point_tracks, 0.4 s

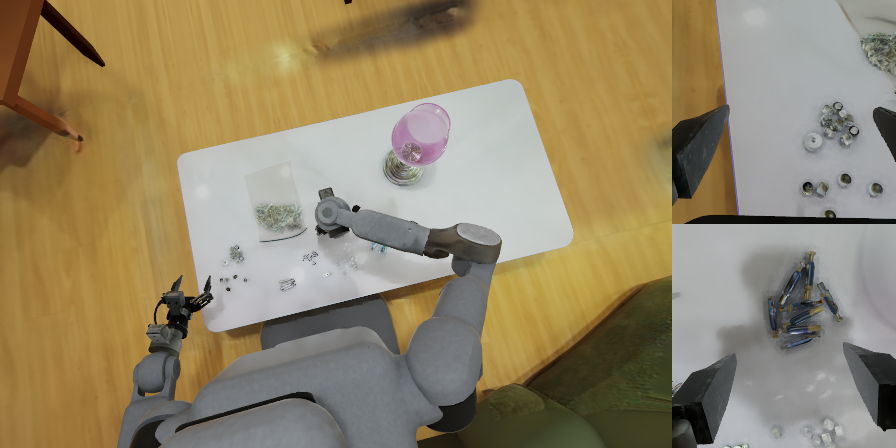R -7 18 1166, 0 15 99, 95 -30 5, 70. L -440 165 1038, 2 -70 71, 100 0 -2, 88. Camera 1232, 0 -15 -99
0: (333.7, 223.9, 1.047)
1: (321.7, 232.8, 1.164)
2: (346.0, 225.1, 1.168)
10: (182.5, 310.7, 0.953)
11: (212.9, 276.7, 1.037)
12: (178.8, 276.6, 1.039)

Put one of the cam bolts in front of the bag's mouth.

0: (334.2, 223.8, 1.048)
1: (322.8, 232.5, 1.165)
2: (345.9, 225.2, 1.169)
